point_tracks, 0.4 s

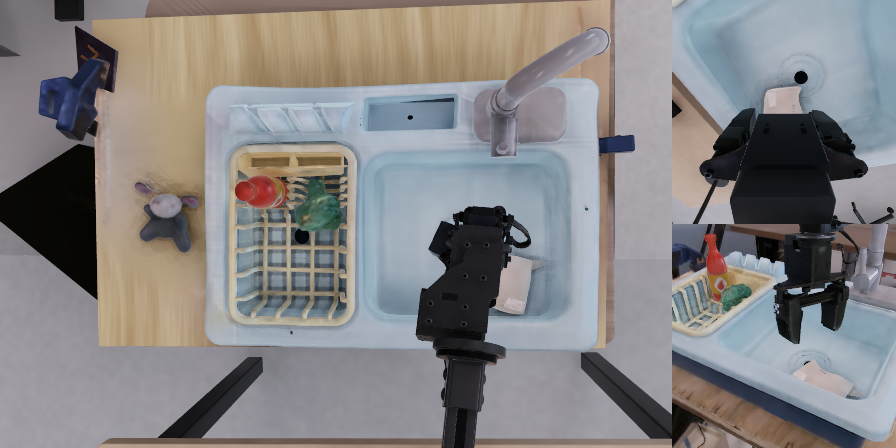R 137 39 645, 22 15 96, 43 -90 5, 55. Camera 739, -12 3 -99
0: (477.9, 250.4, 0.529)
1: (463.5, 300.5, 0.643)
2: (496.0, 229.5, 0.647)

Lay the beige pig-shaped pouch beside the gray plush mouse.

0: (480.4, 250.7, 0.535)
1: (466.0, 301.5, 0.649)
2: (498.5, 230.1, 0.652)
